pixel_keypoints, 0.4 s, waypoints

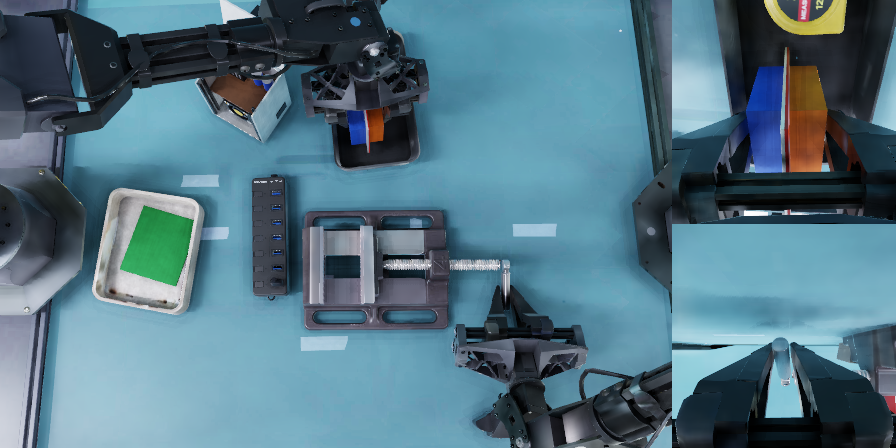R 223 97 772, 3 -68 73, -100 0 4, 10. L 39 -147 794, 4 22 97, 99 -11 -1, 44. Camera 806, -3 -22 -98

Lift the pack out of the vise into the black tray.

R686729500676610500661610500 L527287525532346522517349521
